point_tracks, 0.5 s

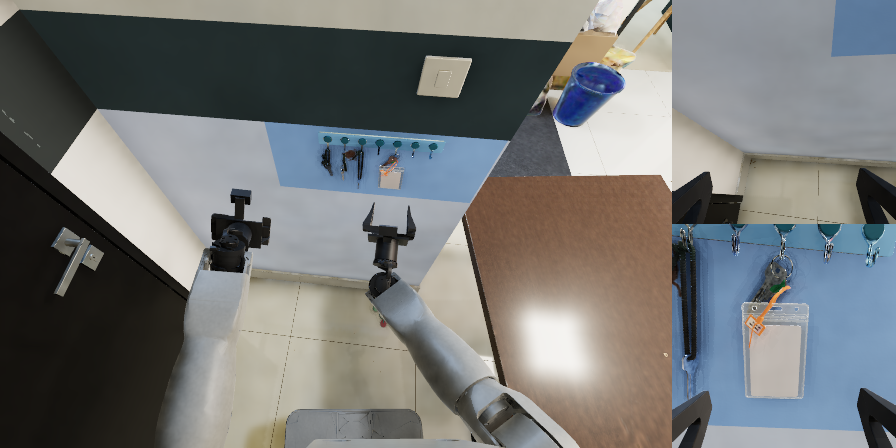R 147 -41 886, 14 -95 28, 98 10 -16, 88. L -231 -9 847, -9 -36 93, 99 10 14, 89. Base. Camera 941, -1 -50 -86
0: (386.5, 252.5, 0.853)
1: (370.6, 206.9, 0.895)
2: (411.6, 210.5, 0.877)
10: (236.5, 239.3, 0.735)
11: (267.0, 222.6, 0.854)
12: (223.4, 218.1, 0.839)
base: (0.000, 0.000, 0.000)

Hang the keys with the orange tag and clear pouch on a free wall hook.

0: (386.5, 254.5, 0.836)
1: (370.0, 207.5, 0.875)
2: (412.4, 211.4, 0.858)
base: (0.000, 0.000, 0.001)
